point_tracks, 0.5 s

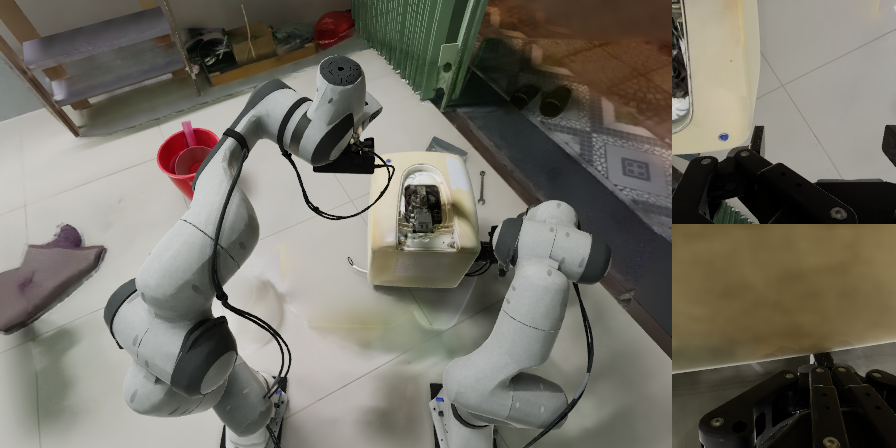R 417 91 1343, -87 -6 49, 29 -86 41, 1. L 17 -155 914, 2 27 96, -100 -4 3, 88. Camera 1218, -2 -52 -86
0: (484.2, 251.9, 1.284)
1: (448.9, 251.2, 1.339)
2: (449.8, 246.2, 1.347)
10: (342.3, 138.3, 0.799)
11: (321.2, 161.5, 0.916)
12: (364.2, 162.9, 0.912)

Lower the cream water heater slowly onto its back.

0: (487.9, 251.6, 1.285)
1: (452.4, 250.6, 1.339)
2: (453.3, 245.7, 1.347)
10: (342.4, 138.3, 0.799)
11: (321.2, 161.5, 0.916)
12: (364.2, 163.0, 0.912)
